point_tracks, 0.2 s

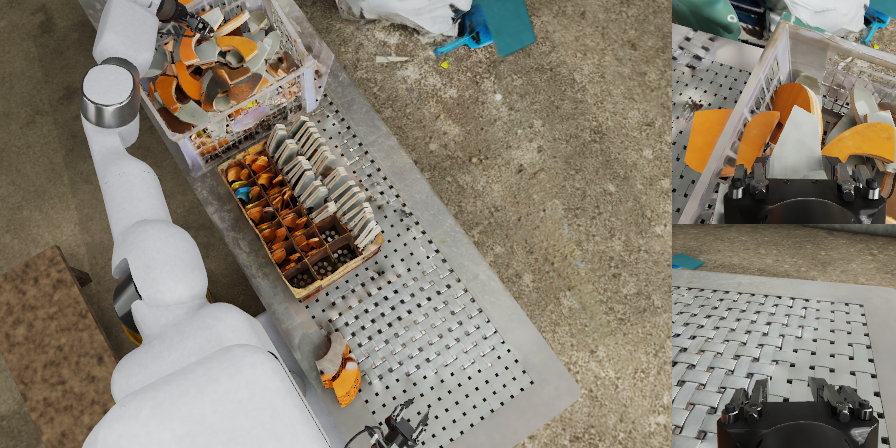R 215 459 1324, 57 -36 74, 70 69 -20, 43. L -349 -526 1382, 26 -13 96, 81 58 -14, 56. Camera 1482, 0 -27 -96
0: (398.2, 436.3, 1.235)
1: (411.8, 395.6, 1.330)
2: (430.0, 414.4, 1.317)
10: (179.7, 13.8, 1.267)
11: (215.4, 32.9, 1.377)
12: (193.3, 17.9, 1.387)

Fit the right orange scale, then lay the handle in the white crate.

0: (398.2, 436.3, 1.235)
1: (411.7, 395.4, 1.330)
2: (430.2, 414.6, 1.317)
10: (182.3, 14.1, 1.267)
11: (211.5, 29.3, 1.379)
12: (201.2, 22.4, 1.384)
